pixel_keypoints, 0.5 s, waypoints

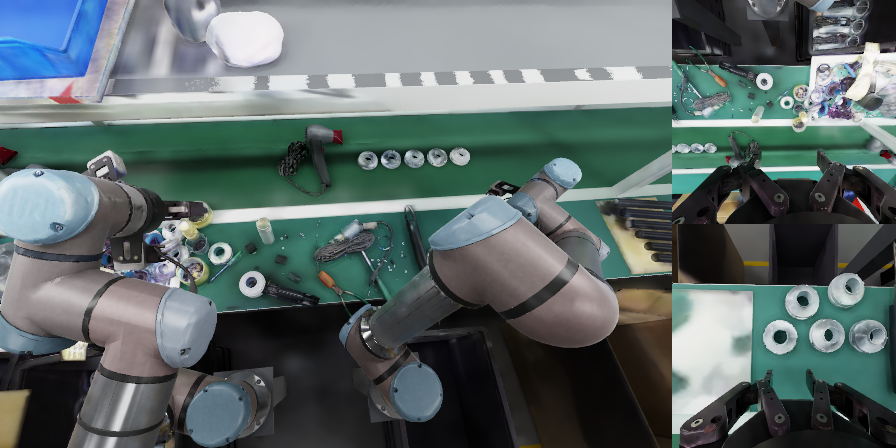R 522 7 1006, -5 42 91, -99 6 -9, 55. L -327 -24 611, -11 -2 99, -99 5 -11, 87. Camera 968, 5 -42 -91

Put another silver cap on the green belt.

R693507468679528471661530472 L305480500307484499367480500
